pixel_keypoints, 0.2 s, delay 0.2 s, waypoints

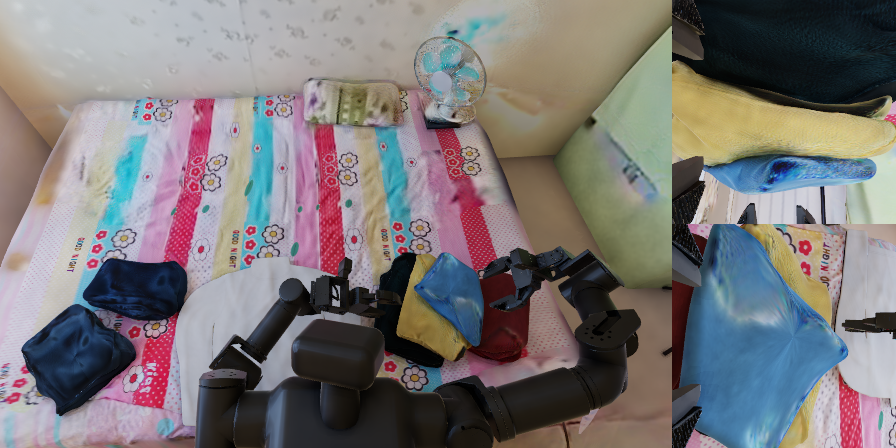R 452 209 1185, -62 45 64, -1 -82 57, 82. L 187 268 1224, 90 27 35, 44 -50 -75, 82. Camera 1296, 1 -57 -82

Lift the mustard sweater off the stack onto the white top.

R684583500652627500644581500 L535621513576624513558640512
